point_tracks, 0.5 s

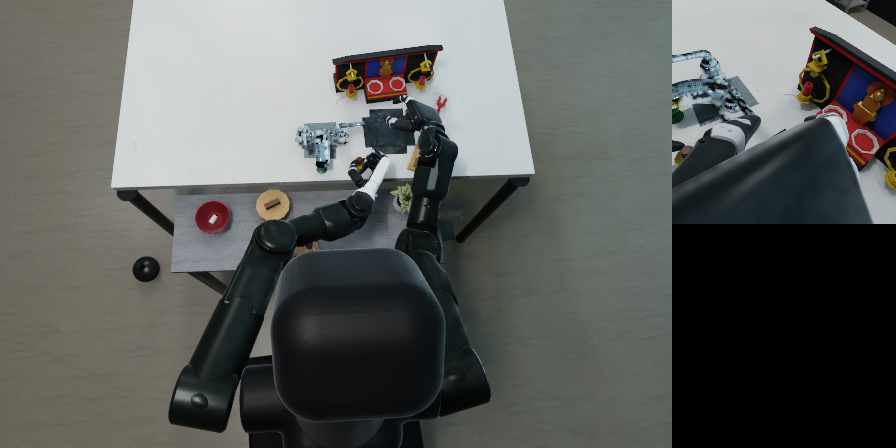R 140 -296 1175, -69 -36 63, 54 -83 12, 38, tips -30 55 207, -23 108 201, -28 70 135, -50 80 129, -71 91 124. L 65 -175 1256, -28 -57 77, 96 -21 19, 17, tips 13 65 213, 7 104 209, 19 64 148, 41 72 143, 64 83 142. Camera 1188, 0 -30 -95
0: (428.2, 119.3, 1.100)
1: (384.3, 118.5, 1.172)
2: (396.1, 100.5, 1.179)
3: (-0.030, 0.055, 0.207)
4: (-0.023, 0.108, 0.201)
5: (-0.028, 0.070, 0.135)
6: (-0.050, 0.080, 0.129)
7: (-0.071, 0.091, 0.124)
10: (374.3, 182.4, 1.164)
11: (365.8, 159.4, 1.260)
12: (353.1, 161.9, 1.253)
13: (0.013, 0.065, 0.213)
14: (0.007, 0.104, 0.209)
15: (0.019, 0.064, 0.148)
16: (0.041, 0.072, 0.143)
17: (0.064, 0.083, 0.142)

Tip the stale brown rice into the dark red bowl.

0: (428.3, 119.3, 1.100)
1: (383.7, 119.4, 1.171)
2: (396.6, 99.6, 1.179)
4: (-0.023, 0.107, 0.201)
10: (374.7, 179.8, 1.146)
11: (364.7, 157.2, 1.242)
12: (354.0, 159.2, 1.236)
